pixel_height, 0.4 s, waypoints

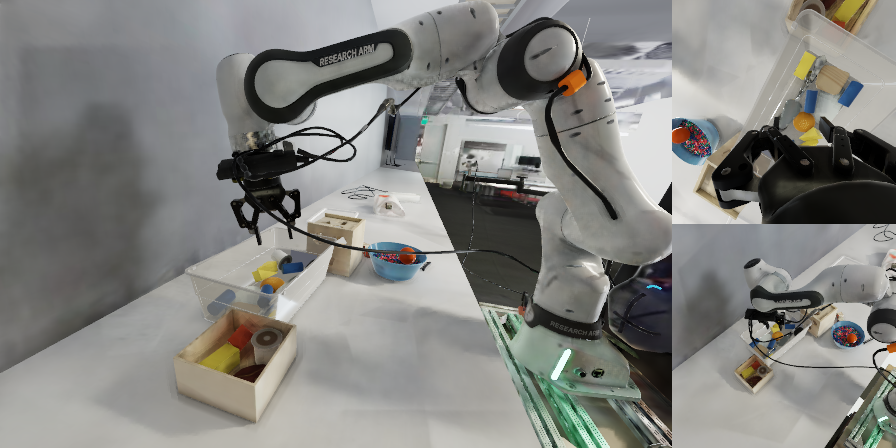R -117 205 549, 21 98 1, -96 21 -19, 63. Camera 366, 2 28 96, 100 -8 0

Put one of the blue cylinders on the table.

R257258115504507497499
